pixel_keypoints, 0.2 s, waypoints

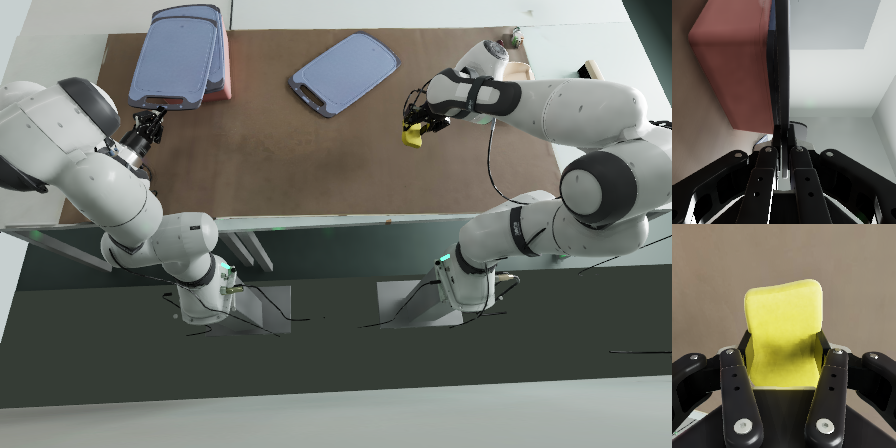R 239 -290 1121, -37 30 88, 93 19 32, 51. L -544 -351 1125, 40 -84 36, 3 -38 -93, 8. Camera 1041, 1 -36 -93

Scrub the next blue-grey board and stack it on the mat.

R600327500573359506581363494 L303377500325330500328336493
